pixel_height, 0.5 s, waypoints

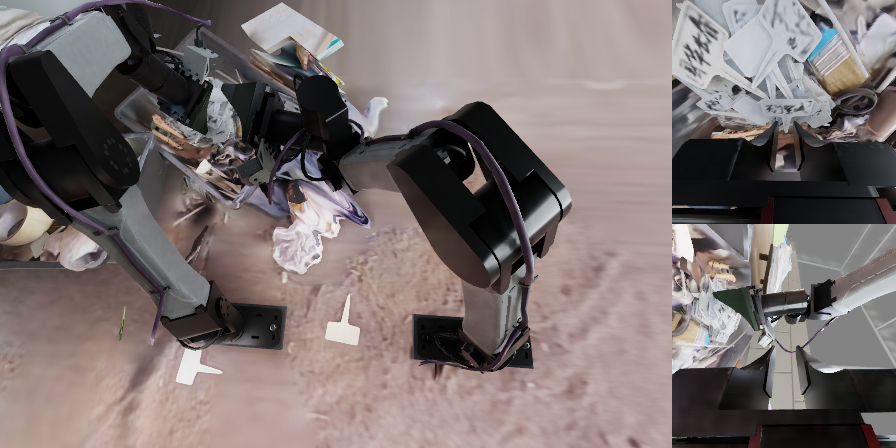R -200 388 349, -97 -2 23, -2 -98 -18, 32. L -341 528 404, 16 96 23, 82 0 -57, 23. Camera 573, -5 95 29, 100 5 0

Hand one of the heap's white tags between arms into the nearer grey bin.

R233099185500501500499 L200127042500500500496
